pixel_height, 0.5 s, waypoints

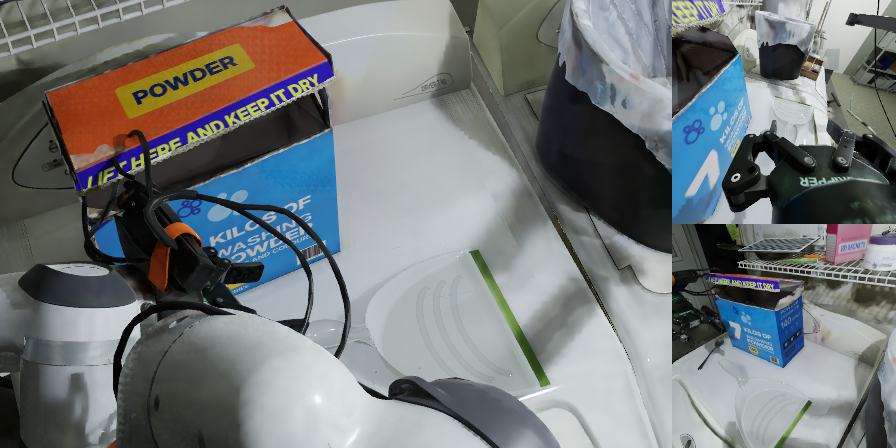R -61 1037 649, 77 50 39, 53 -16 -84, 87. Camera 1234, -1 81 58, 100 1 0

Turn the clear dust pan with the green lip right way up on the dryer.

done
